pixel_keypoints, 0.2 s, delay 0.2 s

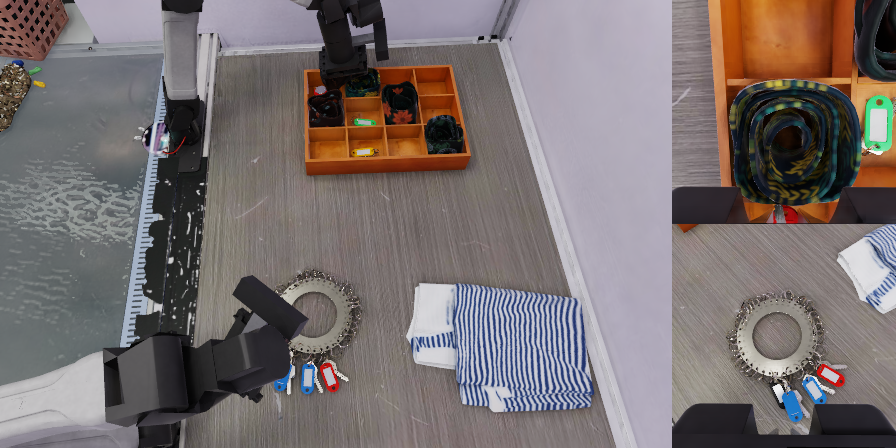R -107 204 674, 34 -2 94, 79 55 -27, 10. L -13 -314 1047, 20 43 88, 2 90 -44, 18. Camera 832, 0 -45 -89

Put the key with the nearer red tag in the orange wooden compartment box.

R380751500419696501437717499 L482244511493308513493298506
